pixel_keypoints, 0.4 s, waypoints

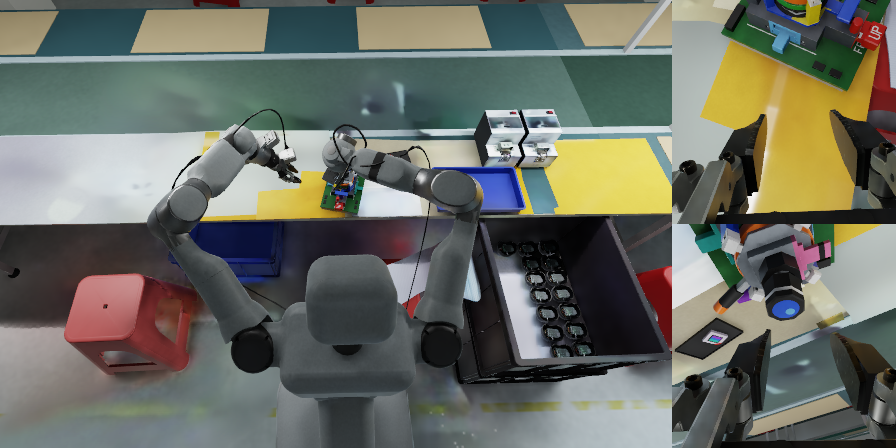R 32 -222 1333, 7 -13 99, -90 -44 1, 42. L -141 -173 1343, 48 26 84, 32 84 -44, 41. Camera 1257, 0 -47 -88

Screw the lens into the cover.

R516401487515416493502393483 L442411500464438502460423498
